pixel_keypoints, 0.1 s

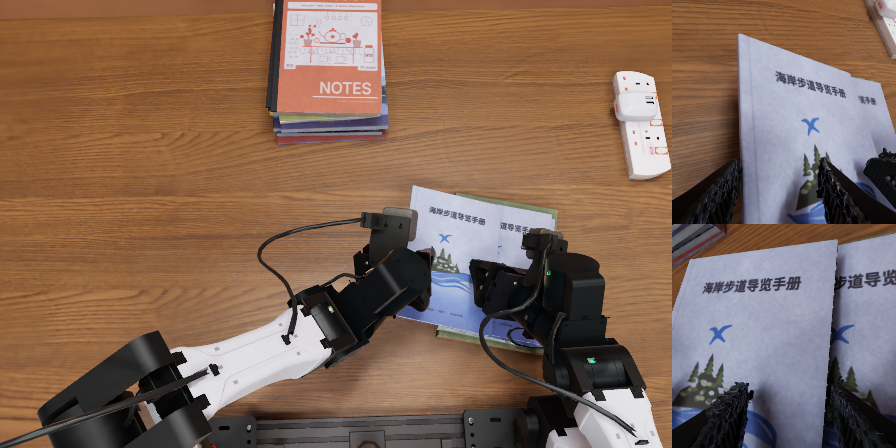R 226 69 832, -30 -38 87, 90 18 39, 43. L 113 42 821, 49 -38 79, 87 11 -49, 43. Camera 897, 0 -32 -95

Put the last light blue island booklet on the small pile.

R727630457649556445679556452 L580601466644552453600538465
